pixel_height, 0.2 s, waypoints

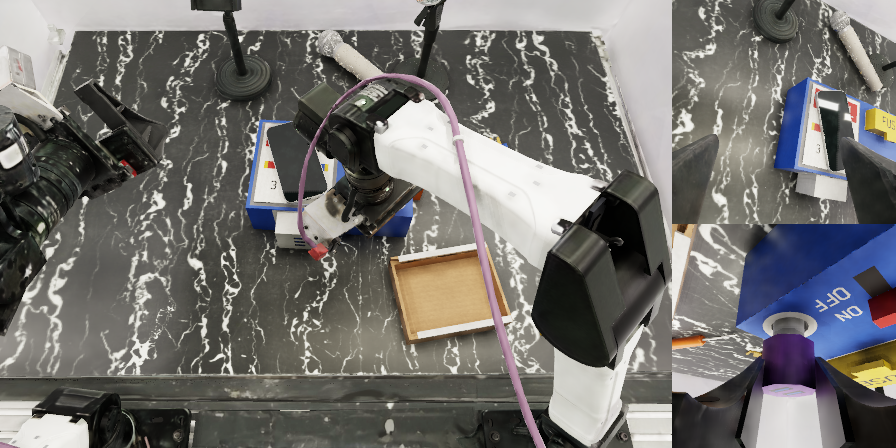R 88 600 335, 15 98 15, -66 -1 75, 36. L -252 464 326, 8 38 92, 88 -46 11, 91. Camera 717, 0 91 42, 100 0 0

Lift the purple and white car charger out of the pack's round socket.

R394192117499500499464 L127142252
